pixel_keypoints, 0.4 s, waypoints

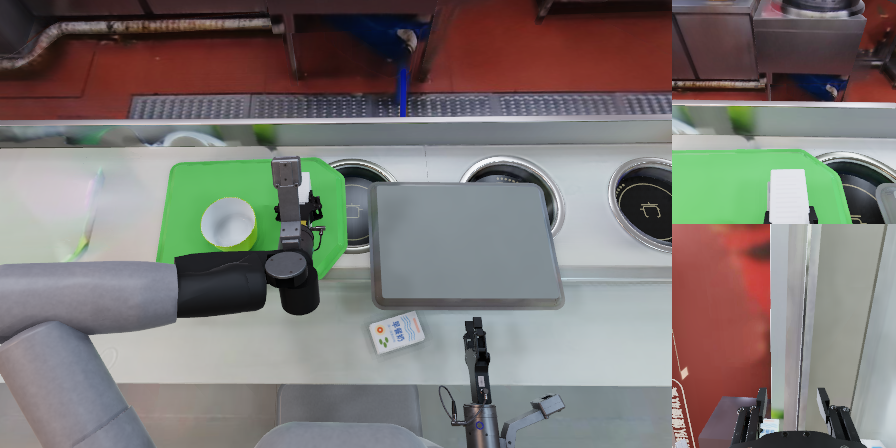R 268 200 806, 0 -94 35, 3 35 94, 50. L -72 -52 826, -3 -53 85, 100 -6 0, 35. Camera 949, -2 -39 -92

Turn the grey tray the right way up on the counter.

R639703527637605529628613521 L439519474470481475461477481
